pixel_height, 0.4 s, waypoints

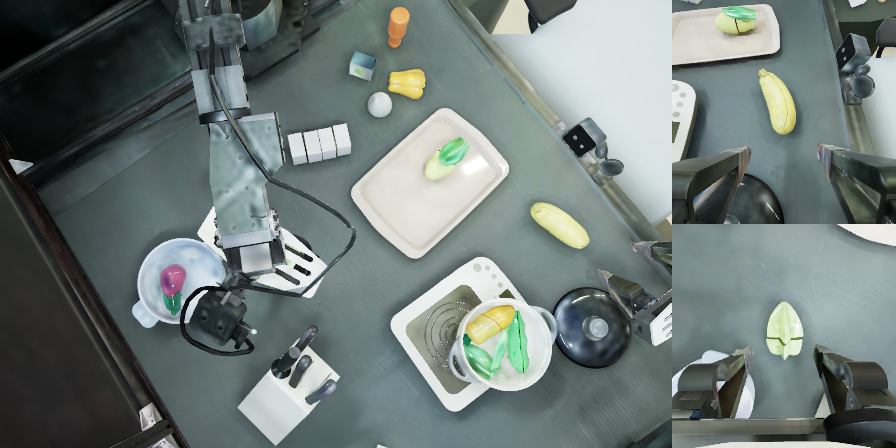R -79 670 97, -1 100 0, 87 1 -50, 59. L 387 676 91, -39 72 57, 83 0 56, 56. Camera 758, 0 98 21, 100 0 0

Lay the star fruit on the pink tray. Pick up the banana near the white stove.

R276257085500500500501 L605255060500500500499
